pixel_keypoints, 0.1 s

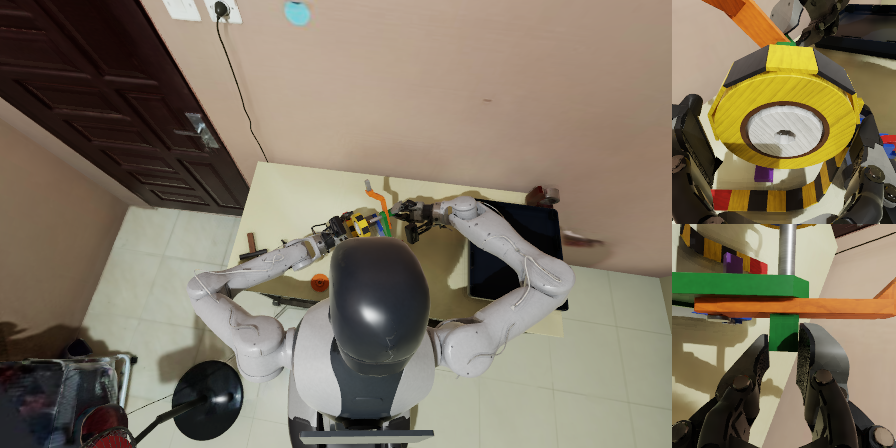R 212 -44 1139, -87 -3 49, -28 -78 -56, 21. L 89 9 1126, 90 -41 15, 44 88 -20, 102. Camera 1227, -1 -34 -94

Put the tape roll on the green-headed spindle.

R590483500558486495557478505 L496523500531517504521488497
